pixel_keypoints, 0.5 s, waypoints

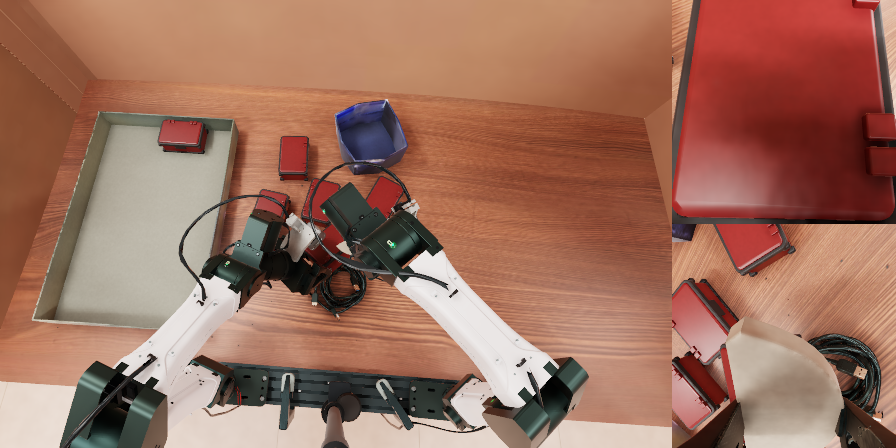R 57 35 716, -1 0 100, 51 86 0, 45. L -43 85 806, 64 6 77, 63 52 -57, 72. Camera 893, 1 -33 -94

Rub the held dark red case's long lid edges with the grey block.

R520539517511526514518539514 L434555513489569502476553484
